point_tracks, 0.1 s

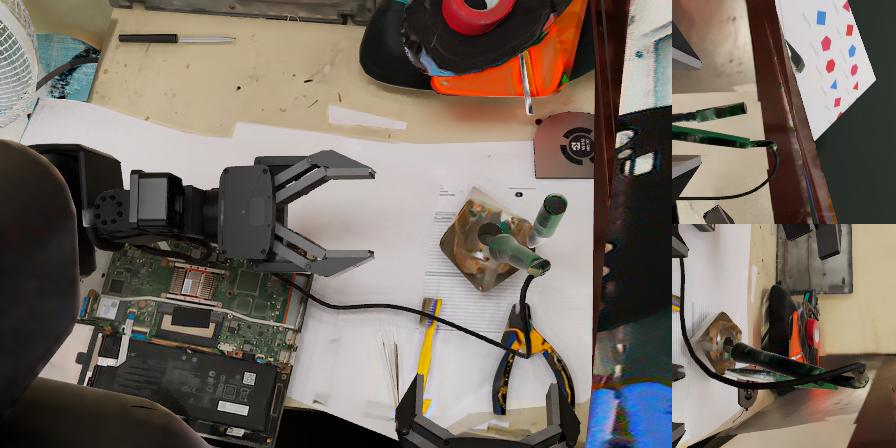R 131 128 760, 10 -80 59, 99 5 -9, 107. L 24 -9 741, 98 0 -20, -1 100 -9, 63. Camera 879, -8 -35 -93
0: (486.2, 507.0, 0.690)
1: (412.8, 365.5, 0.766)
2: (559.0, 375.5, 0.755)
10: (229.3, 214.9, 0.765)
11: (363.4, 262.8, 0.737)
12: (364.4, 165.7, 0.745)

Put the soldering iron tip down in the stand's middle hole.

done
